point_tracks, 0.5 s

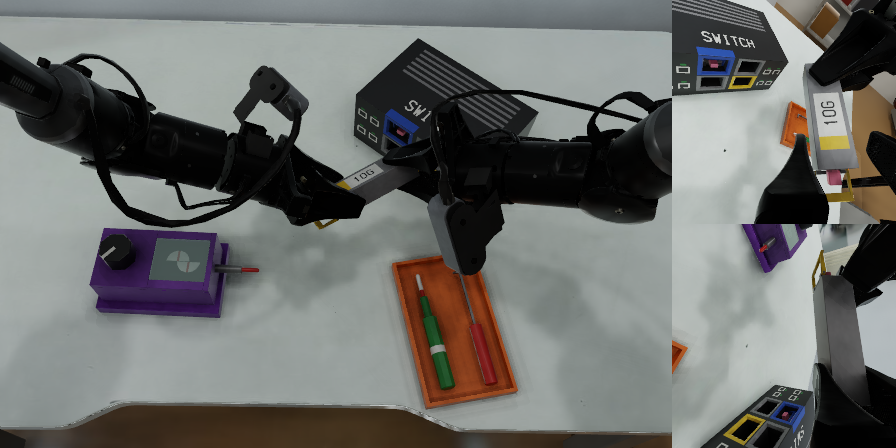R 67 -58 656, -78 -10 61, -33 -77 -55, 24. L 4 -32 639, 86 21 46, 34 44 -83, 53. Camera 707, 1 -48 -88
0: (509.0, 174.5, 0.582)
1: (405.4, 185.7, 0.668)
2: (393.9, 151.5, 0.643)
10: (229.9, 161.9, 0.584)
11: (353.1, 207.3, 0.609)
12: (328.6, 178.6, 0.669)

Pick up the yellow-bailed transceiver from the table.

0: (508.9, 173.2, 0.580)
1: (401.6, 174.5, 0.659)
2: (396.5, 158.8, 0.648)
10: (205.2, 156.2, 0.573)
11: (331.2, 203.1, 0.599)
12: (307.5, 174.1, 0.660)
